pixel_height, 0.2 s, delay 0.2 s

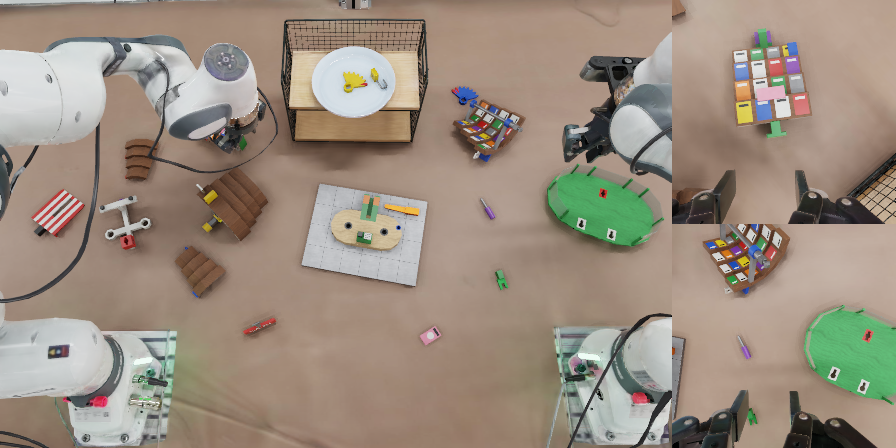R 429 793 398, -2 100 1, 100 2 1, 35. L -239 959 542, -15 97 16, 62 -3 78, 48. Camera 1065, -3 95 32, 100 3 0

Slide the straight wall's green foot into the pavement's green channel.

R585150281499499497501 L242133086495486501500
